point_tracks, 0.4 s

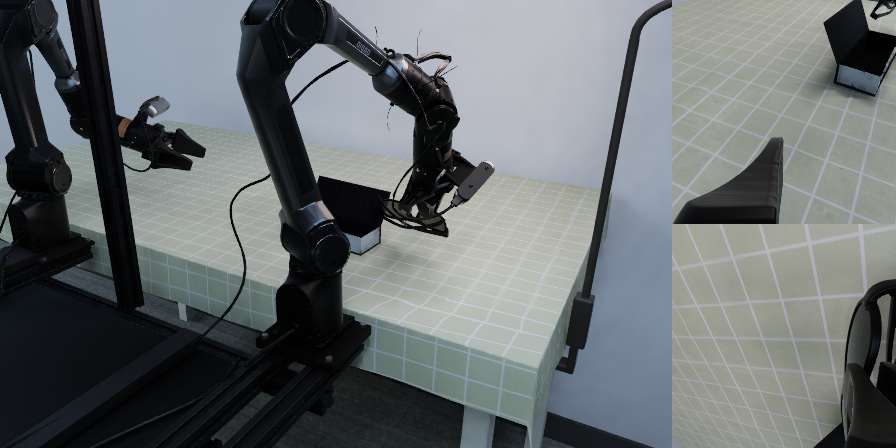R 157 -25 985, 8 62 78, -64 63 -44, 9. L -293 -138 1196, 93 35 6, -8 38 -92, 85. Camera 462, 0 -92 -39
0: (432.3, 158.6, 0.892)
1: (434.0, 203.9, 0.991)
2: (424.0, 214.6, 0.978)
10: (137.1, 135.9, 1.188)
11: (184.9, 164.3, 1.148)
12: (200.6, 150.1, 1.244)

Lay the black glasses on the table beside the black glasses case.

0: (449.1, 190.8, 0.894)
1: (451.2, 230.6, 0.994)
2: (443.6, 239.7, 0.986)
10: (137.1, 135.8, 1.188)
11: (184.7, 164.4, 1.147)
12: (200.7, 150.1, 1.245)
